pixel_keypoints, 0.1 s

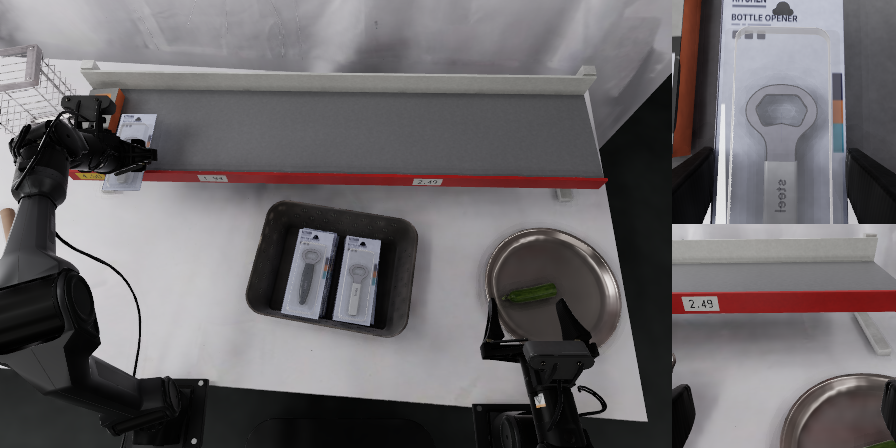R 298 130 704, 1 -82 58, 100 0 -2, 98. L -383 -123 827, 3 -8 100, 100 1 -3, 68. Camera 881, -1 -40 -92

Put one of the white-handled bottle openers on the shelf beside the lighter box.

L258384509316392508273392508
